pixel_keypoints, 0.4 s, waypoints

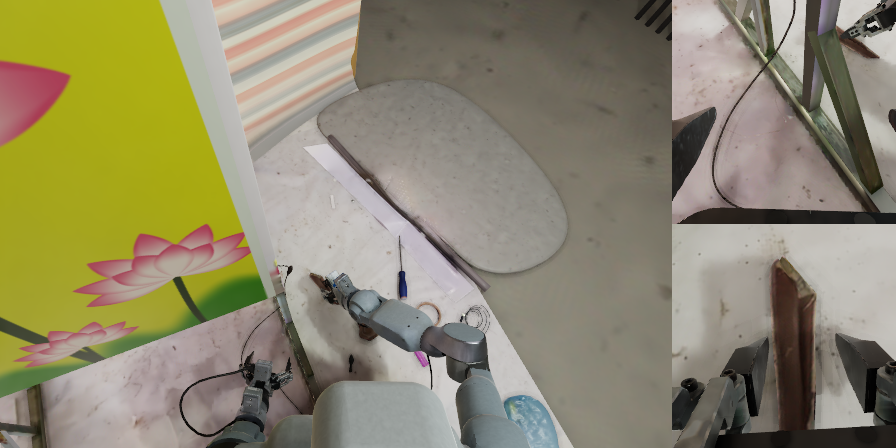R -31 218 1597, -40 -7 91, 78 -54 30, 45. L -183 371 1295, 9 -43 90, 99 15 -3, 101. Camera 1549, 2 -46 -89

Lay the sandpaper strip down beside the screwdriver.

R505604501483602500499583502
